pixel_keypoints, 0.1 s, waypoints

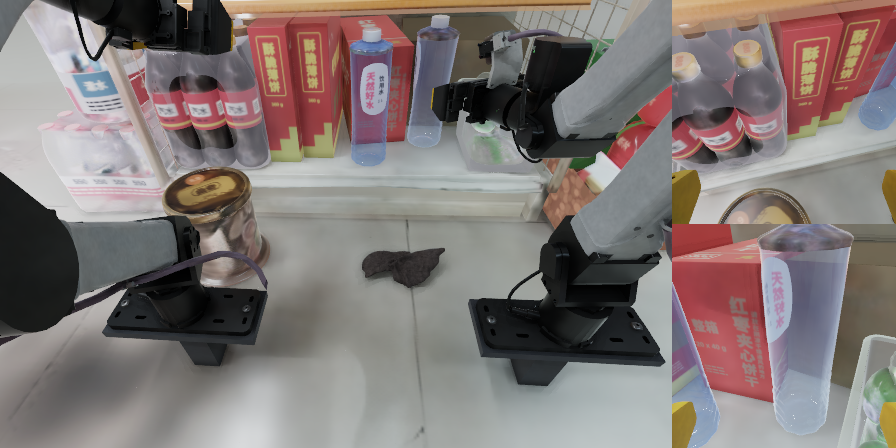R 230 -241 620, -33 -53 78, 94 -24 24, 93. L -198 -253 466, 26 -19 95, 96 16 -23, 93. Camera 410, -4 -75 -67

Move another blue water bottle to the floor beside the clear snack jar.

R676316516601299513656283512 L277165499393225498319220501
